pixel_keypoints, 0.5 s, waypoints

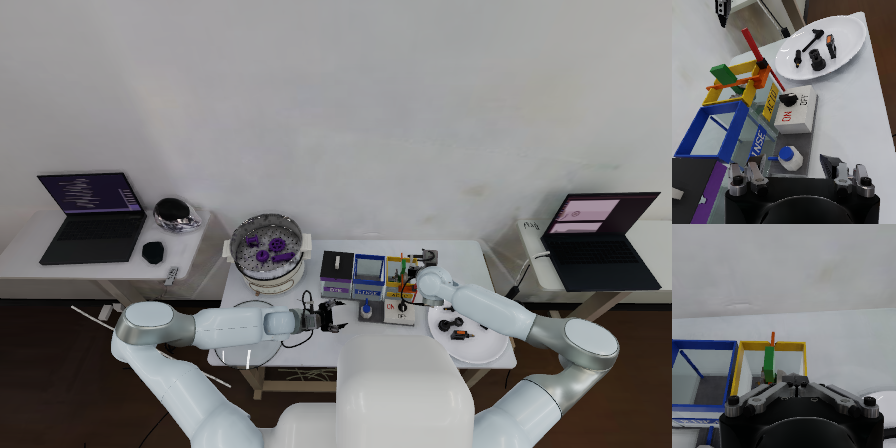R 291 159 1232, 7 -2 100, 100 6 -6, 0. L 31 317 1202, 66 10 74, 11 97 -23, 66. Camera 1339, -1 -64 -77

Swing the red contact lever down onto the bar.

R598595501588585501594586501 L485639500510655499507613501
